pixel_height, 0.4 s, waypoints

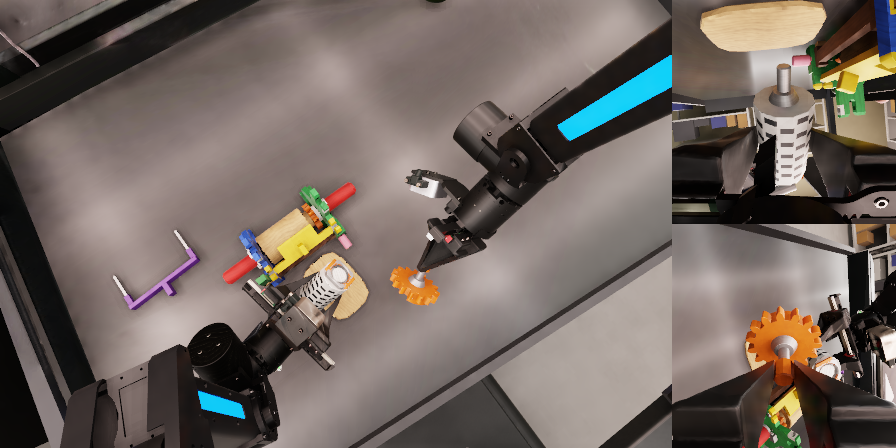R 123 591 60, -53 65 -55, -65 -72 -23, 16. L -24 660 30, 63 33 70, -71 -12 69, 46. Camera 767, -1 98 19, 100 1 0

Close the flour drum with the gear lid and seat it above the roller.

R389243168567474531484 L323288107500500500454
